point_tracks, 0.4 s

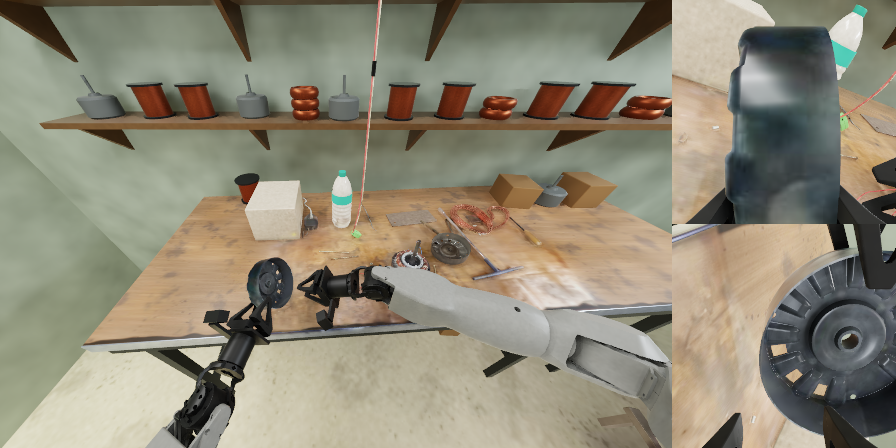R -89 189 572, -89 23 39, -42 -74 -52, 39. L -195 207 526, 17 -60 78, 89 -24 -38, 44. Base. Camera 638, 0 -77 -64
0: (342.8, 285.7, 0.525)
1: (309.9, 295.9, 0.588)
2: (299.4, 284.1, 0.556)
10: (236.4, 353.5, 0.432)
11: (271.1, 301.6, 0.513)
12: (252.7, 304.0, 0.538)
base: (0.000, 0.000, 0.000)

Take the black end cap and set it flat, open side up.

0: (342.8, 285.6, 0.525)
1: (310.0, 295.8, 0.588)
2: (299.5, 284.1, 0.557)
10: (236.4, 352.9, 0.431)
11: (264.6, 301.8, 0.521)
12: (258.8, 302.5, 0.528)
